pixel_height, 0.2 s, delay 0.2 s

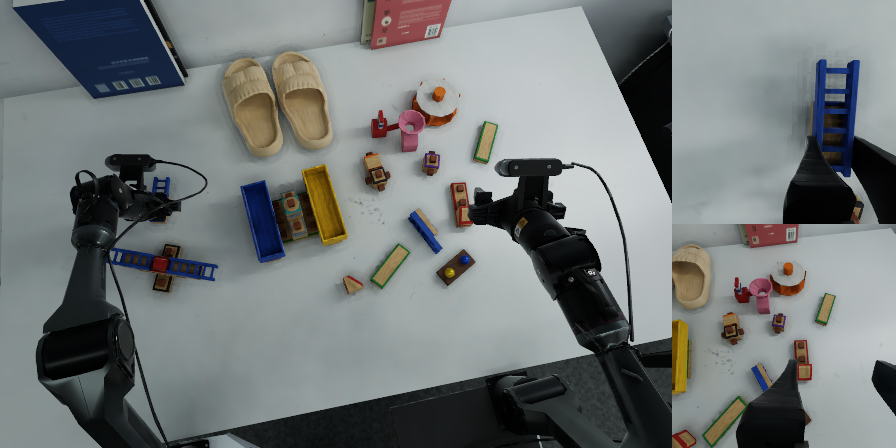R 274 714 271, -1 74 68, 100 -1 2, 67. L -361 892 304, 2 97 24, 100 -1 -1, 31. Camera 930, 0 96 29, 100 0 0

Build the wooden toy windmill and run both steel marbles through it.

R501194216500500500501 L152205058502500502487
